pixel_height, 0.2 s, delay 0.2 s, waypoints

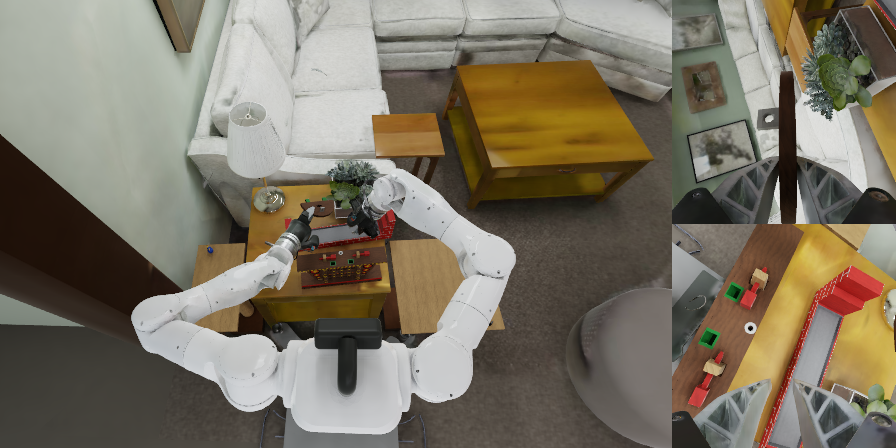R 52 1080 599, -37 93 6, -49 -24 84, 23. L -99 1049 650, 37 28 89, -30 94 -17, 10. Camera 1389, -1 87 50, 100 1 0

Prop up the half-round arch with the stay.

R373238278499495495499 L316209357481500490490
